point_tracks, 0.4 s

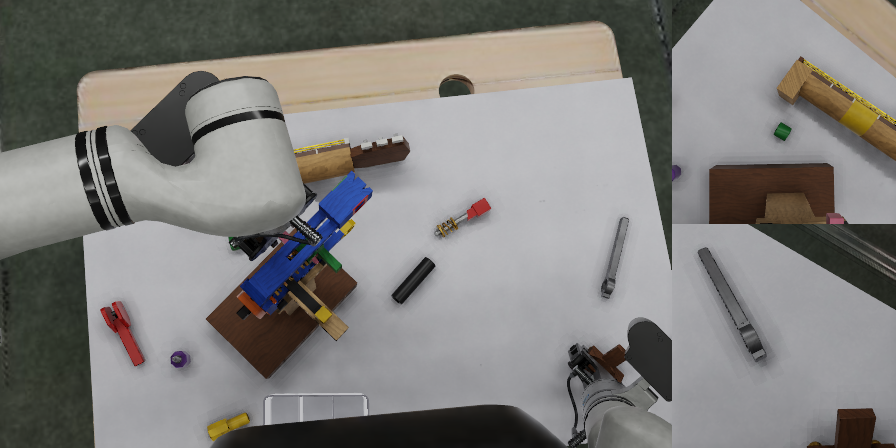R 343 192 980, 26 -8 96, 70 70 -13, 54. L -59 4 770, -1 16 99, 70 -71 12, 22. Camera 1018, 0 -19 -98
0: (606.0, 398.8, 0.865)
1: (577.5, 350.1, 0.985)
2: (619.5, 391.3, 0.975)
10: (269.9, 206.3, 0.652)
11: (293.4, 213.7, 0.773)
12: (264.4, 242.6, 0.768)

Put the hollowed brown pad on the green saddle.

0: (617.2, 400.3, 0.830)
1: (597.9, 361.7, 0.948)
2: (616.9, 380.2, 0.944)
10: (269.9, 206.4, 0.652)
11: (293.5, 213.4, 0.773)
12: (264.1, 242.9, 0.768)
